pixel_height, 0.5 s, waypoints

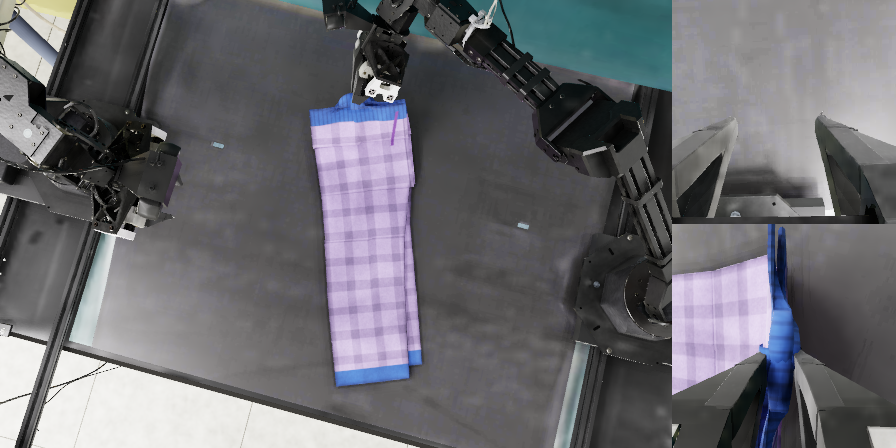R 35 958 362, -41 78 -48, -6 50 86, 11. L -239 877 177, 41 91 -11, -26 1 -96, 43. Camera 1061, 0 99 16, 100 0 0

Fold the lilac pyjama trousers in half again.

R362095101499500499489 L172198183500500500499
